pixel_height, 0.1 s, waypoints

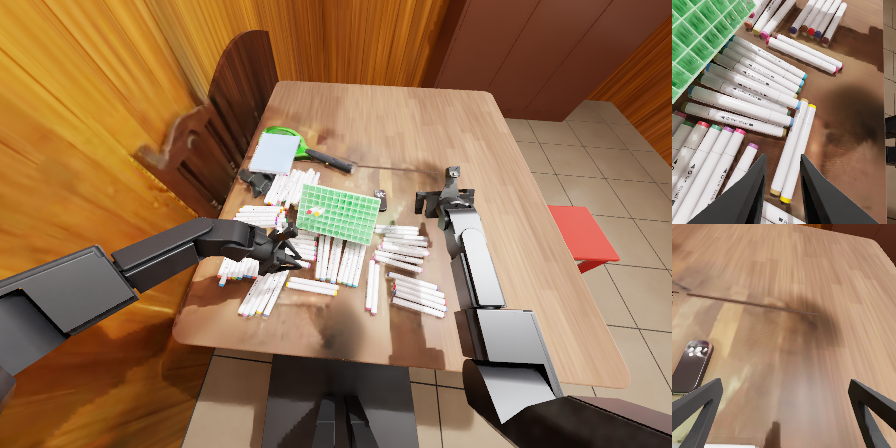R 302 503 391, 11 51 85, 99 -15 -4, 99. L -100 536 192, 70 72 -5, 16 -22 -96, 27. Base. Camera 646, 0 87 50, 100 0 0

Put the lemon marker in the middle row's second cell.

R437194143500500500499 L295272093514520497501 B500500501
